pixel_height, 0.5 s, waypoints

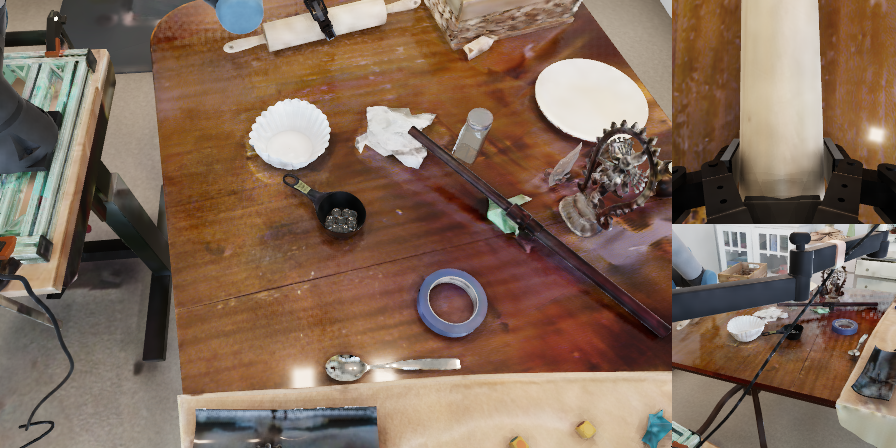R -24 703 861, 33 94 11, 32 0 -95, 54. Camera 738, 0 89 46, 100 0 0

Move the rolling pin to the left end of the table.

R325025032500500500460
